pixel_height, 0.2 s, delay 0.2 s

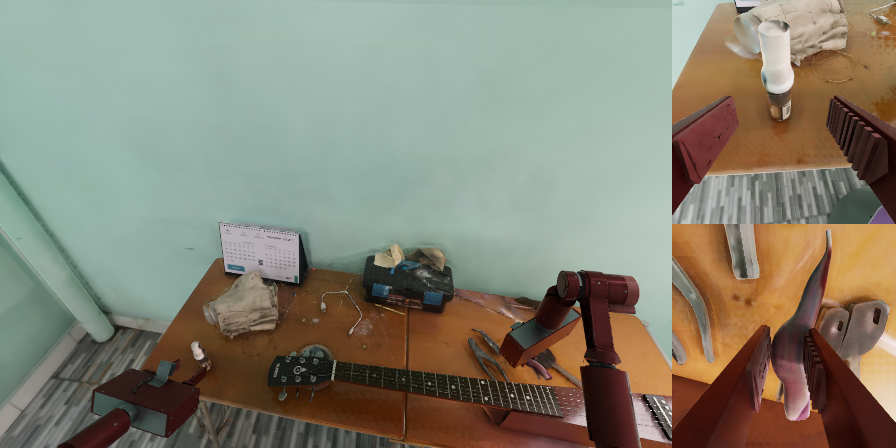R 457 741 389, 15 99 6, 90 -16 41, 20. L -329 705 342, 21 60 78, 97 0 -25, 60. Base. Camera 781, 0 64 77, 100 0 0

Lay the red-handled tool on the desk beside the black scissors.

R523358035501500500488 L188370076500500500499 B500500500
